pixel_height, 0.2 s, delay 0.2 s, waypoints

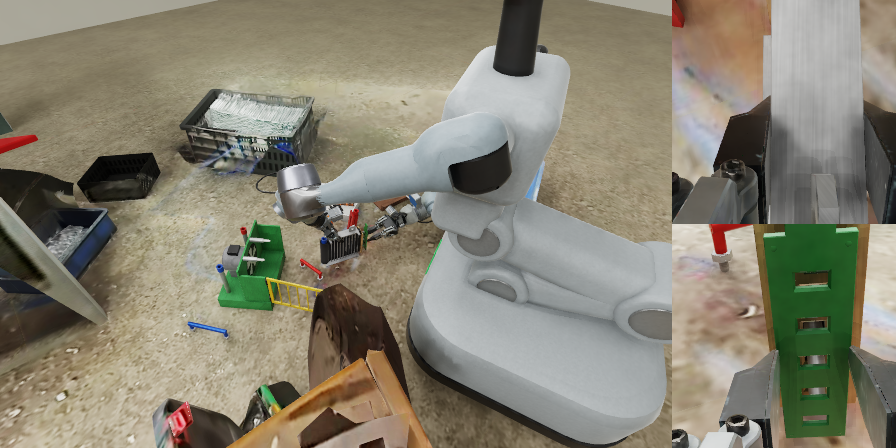R 119 1022 939, -88 29 -37, -38 1 92, 29. L 13 983 897, 52 83 21, 38 0 -92, 29. Camera 1090, 0 71 70, 100 0 0

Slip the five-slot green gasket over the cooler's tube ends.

R365237069500500500471 L343238108500501498471
